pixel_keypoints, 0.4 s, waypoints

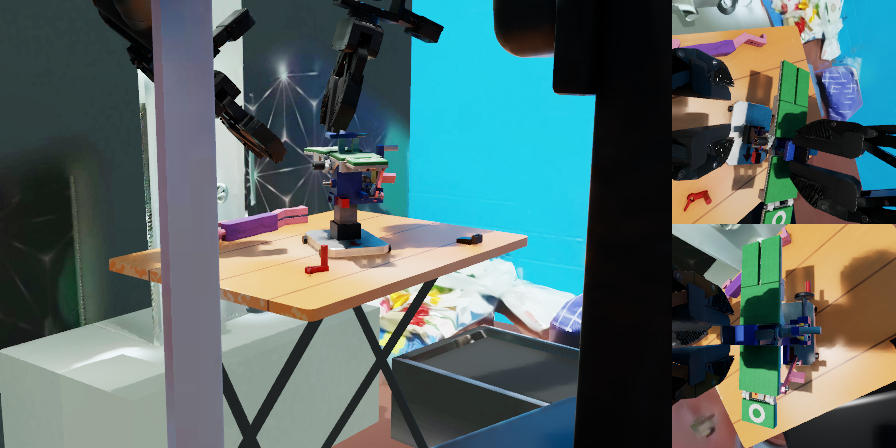R -4 -157 1344, -27 96 12, 29 20 -93, 22. L -103 -112 1364, 63 63 45, 46 17 -87, 29. Camera 311, 0 -98 -20

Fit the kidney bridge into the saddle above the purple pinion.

R518251502496361494500363509 L386316499443398498430392501
